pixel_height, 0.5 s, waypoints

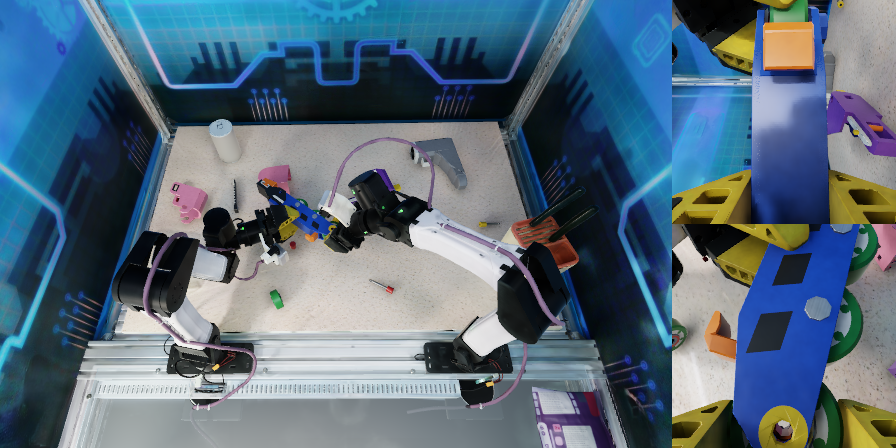R -20 784 427, -65 72 23, 35 2 93, 49. L -112 791 464, 93 3 36, -2 100 -4, 33. Camera 951, -1 87 49, 100 2 0

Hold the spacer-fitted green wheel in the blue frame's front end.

R333231169500500501487 L295219160500500500486
